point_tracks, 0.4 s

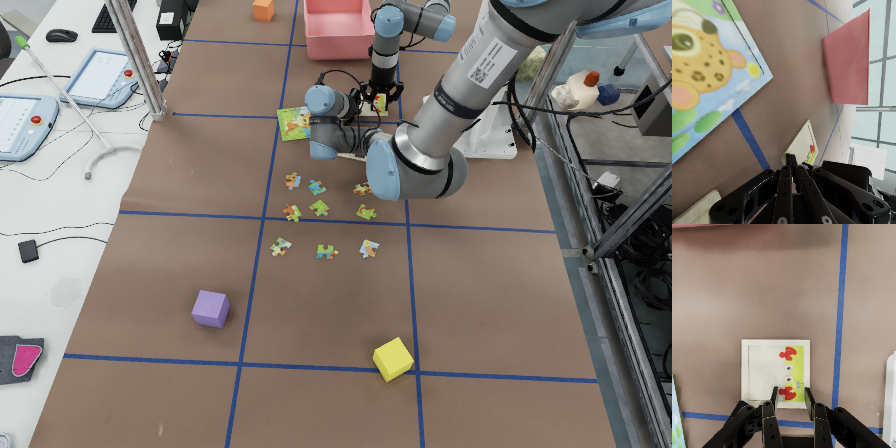R 141 -385 1479, -2 56 82, 100 0 2, 45. L 68 -366 1463, 37 -13 92, 35 -90 -27, 5. Camera 1017, 2 -56 -82
0: (382.9, 76.3, 1.380)
1: (369.2, 106.8, 1.478)
2: (388.9, 106.9, 1.480)
10: (344.0, 107.4, 1.352)
11: (358.4, 107.7, 1.460)
12: (355.6, 115.0, 1.466)

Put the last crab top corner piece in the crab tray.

0: (375.4, 69.0, 1.375)
1: (362.3, 101.2, 1.470)
2: (381.8, 100.5, 1.474)
10: (344.4, 105.8, 1.345)
11: (358.8, 106.3, 1.453)
12: (356.0, 113.7, 1.459)
